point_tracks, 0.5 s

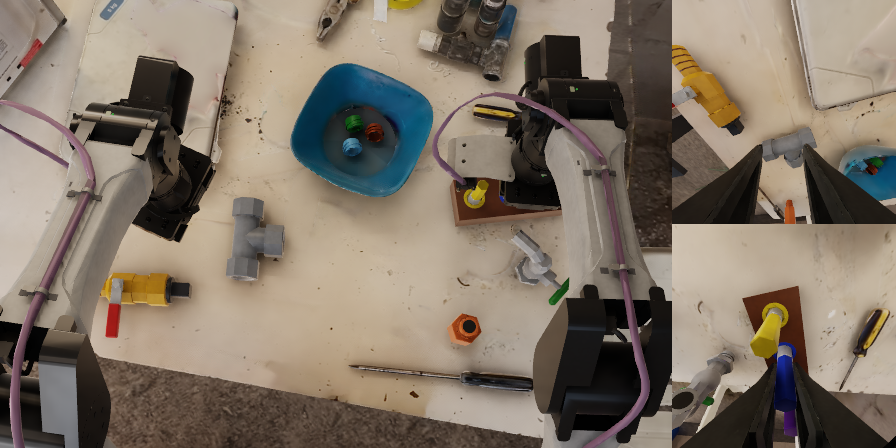R 229 -49 958, 0 25 97, 8 -97 25, 16. L -185 -20 915, 2 23 97, 42 -88 20, 40. Camera 990, 0 -24 -97
0: (542.4, 153.2, 0.841)
1: (517.1, 198.8, 0.953)
2: (517.8, 171.9, 0.962)
10: (158.4, 178.8, 0.799)
11: (194.1, 186.1, 0.921)
12: (171.2, 229.7, 0.909)

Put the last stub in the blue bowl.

0: (542.5, 153.2, 0.841)
1: (517.4, 192.7, 0.954)
2: (517.8, 177.6, 0.959)
10: (124.4, 231.8, 0.803)
11: (159.1, 229.8, 0.926)
12: (148.3, 277.8, 0.913)
